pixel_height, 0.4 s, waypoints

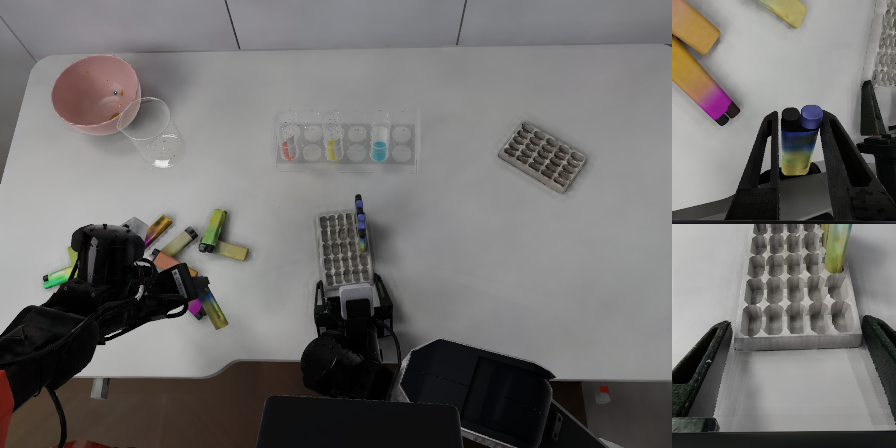R -17 854 269, -11 36 93, 99 1 11, 77. L -228 777 245, 44 78 44, 82 -55 17, 22. Camera 868, -4 92 40, 100 4 0

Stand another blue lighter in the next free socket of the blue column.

R350285013499499498488 L224279104520531499478
